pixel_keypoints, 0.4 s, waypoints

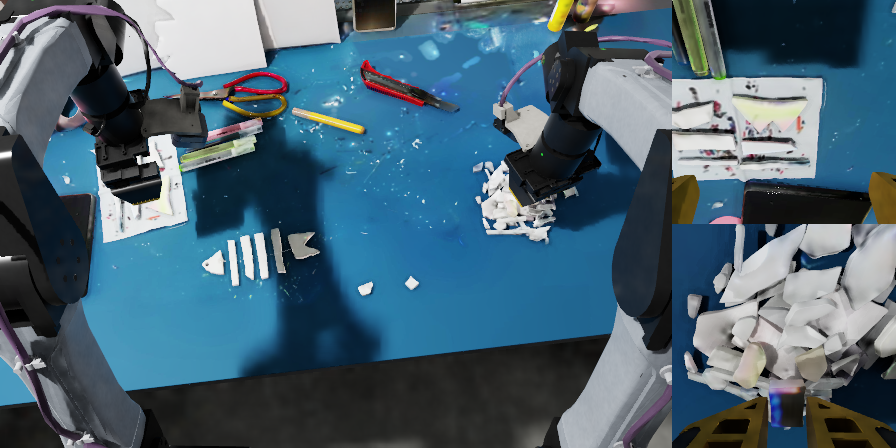R 277 -44 754, 4 43 90, 92 -37 14, 14. L -258 -80 723, 3 45 89, 27 86 -44, 82. Camera 719, -3 -44 -90

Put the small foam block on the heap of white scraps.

R724394517681475512709457515 L275327499315461498306366501
